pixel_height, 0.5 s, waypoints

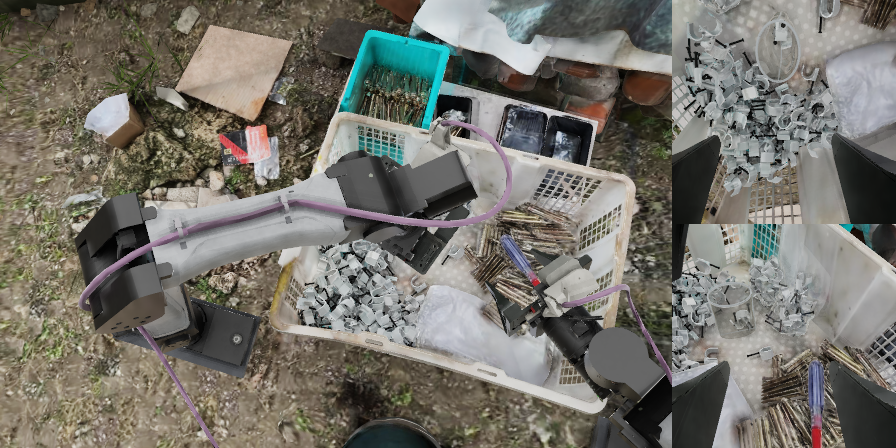R 137 815 107, -54 25 80, 83 -1 56, 74. L -19 807 157, 18 97 17, 79 -4 -61, 83. Camera 1224, -13 97 21, 99 13 0

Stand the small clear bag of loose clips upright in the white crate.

R514271409500500500501 L393240439500498499501
